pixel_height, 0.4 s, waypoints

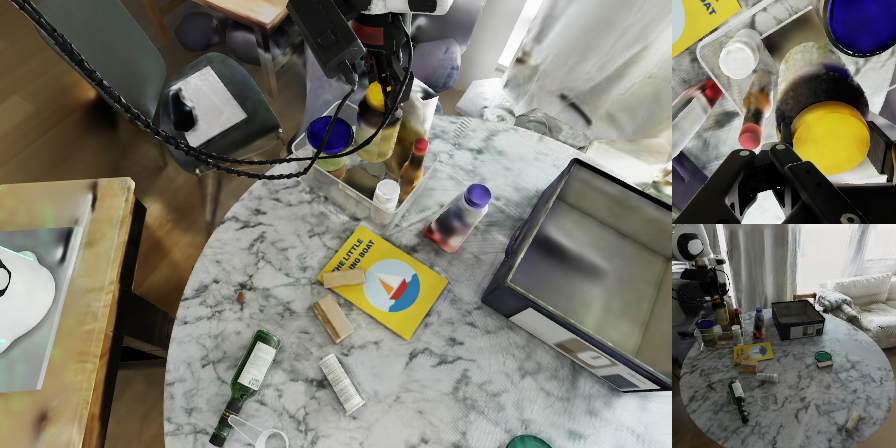R 76 419 439, 13 99 4, -38 1 92, 55. Camera 661, 0 89 45, 100 0 0

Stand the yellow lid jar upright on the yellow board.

R381090257501500500460
